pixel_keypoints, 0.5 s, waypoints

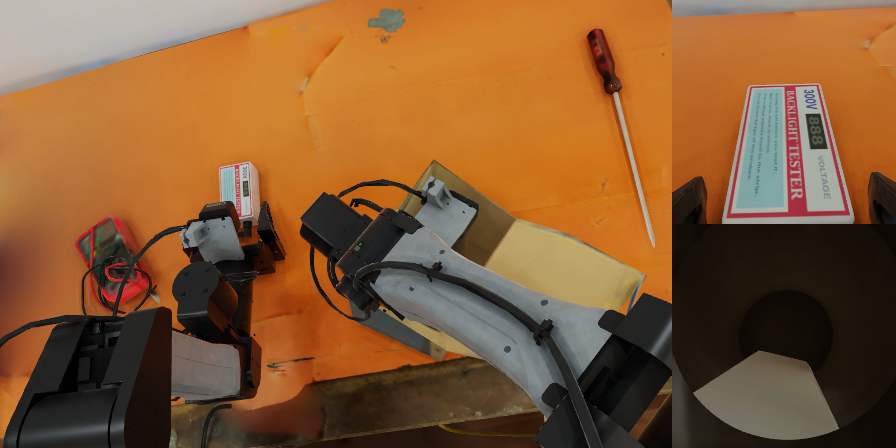R 118 53 679, 38 2 93, 81 47 -34, 33. L -143 -12 773, -4 -80 60, 97 -16 -15, 80. Camera 713, -20 -31 -93

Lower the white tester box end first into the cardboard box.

R567570500569542504615582496 L397594500418484505388492495
